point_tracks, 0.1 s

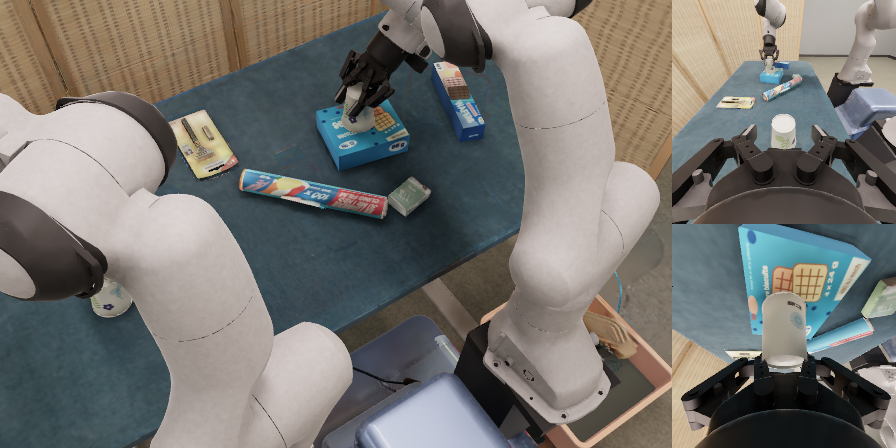R 24 -248 1389, -58 72 38, 54 69 -49, 40. L -424 22 1072, 72 -6 70, 53 69 -49, 85. Camera 1103, 1 -58 -81
0: (383.4, 55.1, 1.344)
1: (339.9, 94.2, 1.403)
2: (355.8, 111.7, 1.374)
10: (-13.7, 244.7, 0.988)
11: (79.5, 262.0, 1.046)
12: (56.7, 215.4, 1.097)

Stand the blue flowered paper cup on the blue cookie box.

0: (383.3, 55.2, 1.344)
1: (339.8, 94.3, 1.403)
2: (355.6, 111.7, 1.374)
10: (-13.7, 244.7, 0.988)
11: (79.5, 262.1, 1.046)
12: (56.8, 215.5, 1.097)
